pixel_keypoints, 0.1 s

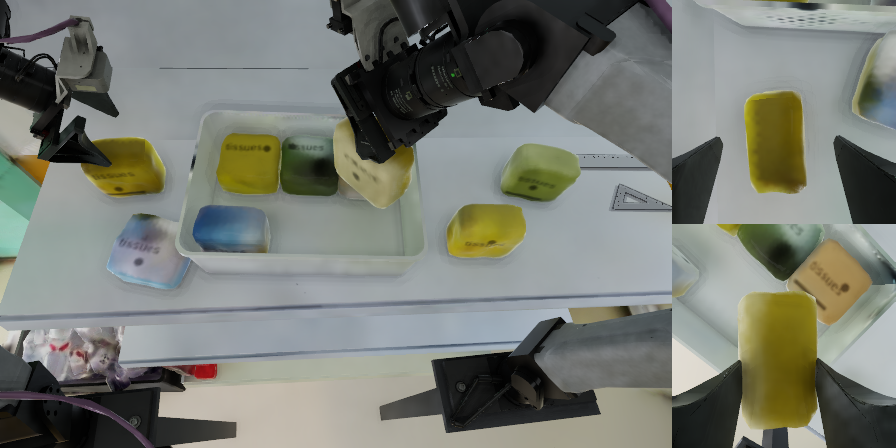R 50 -108 486, -42 -3 91, 74 -59 32, 52. L -339 -134 580, 61 25 75, 8 92 -37, 86. Camera 618, 5 -46 -88

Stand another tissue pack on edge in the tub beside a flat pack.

R574343476486422444506367453 L166298503262406507270314507
